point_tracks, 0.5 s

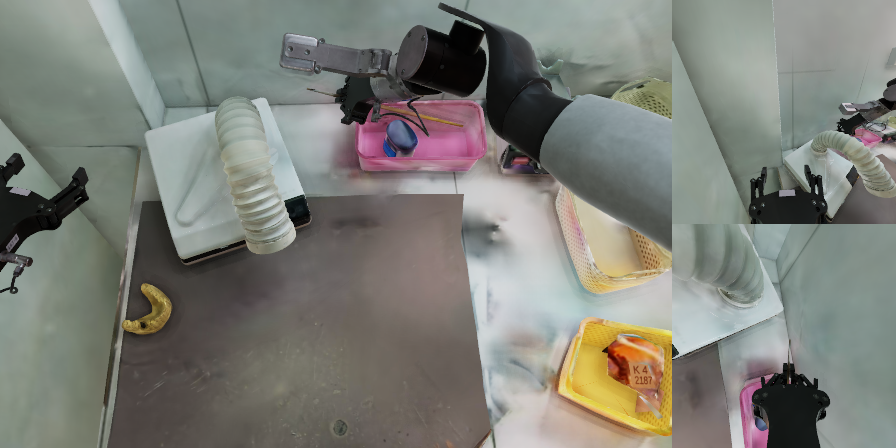R 12 -188 858, -41 -6 91, 17 -99 1, 5. L -324 -56 647, 22 -73 65, 97 22 -8, 71. Camera 790, 0 -43 -90
0: (383.0, 83.5, 0.749)
1: (342.4, 104.9, 0.858)
2: (345.2, 88.5, 0.858)
10: (-21.1, 255.7, 0.569)
11: (83.5, 182.3, 0.643)
12: (8.1, 165.0, 0.651)

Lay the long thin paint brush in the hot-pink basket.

0: (384.4, 91.2, 0.765)
1: (343.4, 108.8, 0.873)
2: (345.8, 95.8, 0.873)
